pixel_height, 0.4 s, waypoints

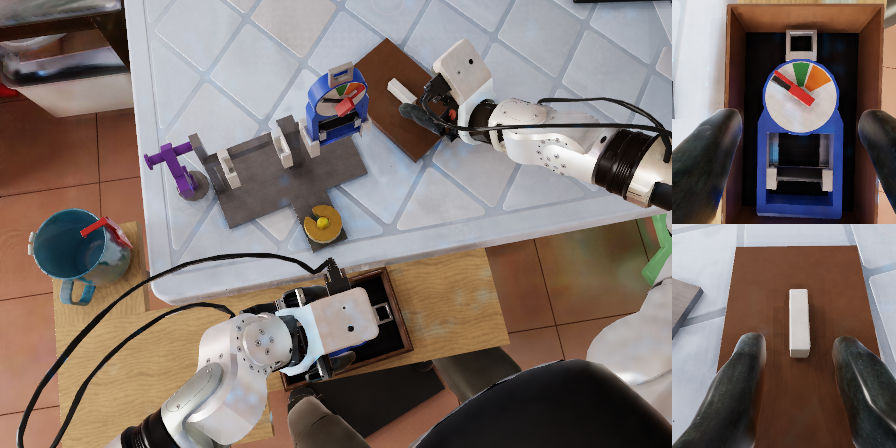R 110 627 328, -58 59 56, 72 4 69, 35. L 3 608 37, 50 85 16, 30 0 -95, 63. Camera 680, 0 97 25, 100 0 0

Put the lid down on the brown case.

R407095036501500499499 L339325072500500500500
